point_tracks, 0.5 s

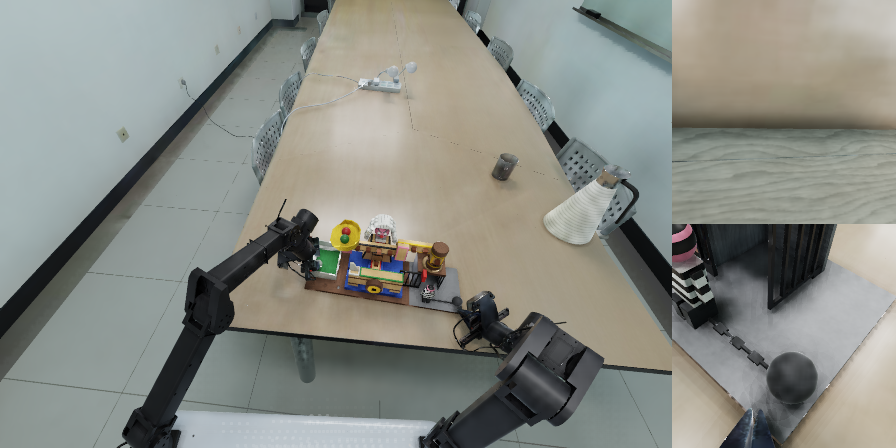R 363 255 844, -42 -23 88, 87 -37 32, 0. L -60 121 955, 32 45 83, -5 -87 49, 38. Camera 820, 2 -67 -74
0: (500.6, 336.2, 0.738)
1: (459.8, 314.4, 0.841)
2: (464.9, 311.1, 0.847)
10: (302.3, 247.1, 0.855)
11: (317.5, 253.1, 0.969)
12: (317.7, 269.7, 0.941)

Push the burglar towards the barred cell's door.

0: (500.6, 336.1, 0.738)
1: (459.8, 314.4, 0.841)
2: (464.9, 311.1, 0.847)
10: (301.8, 247.6, 0.856)
11: (317.2, 259.2, 0.960)
12: (317.3, 264.9, 0.951)
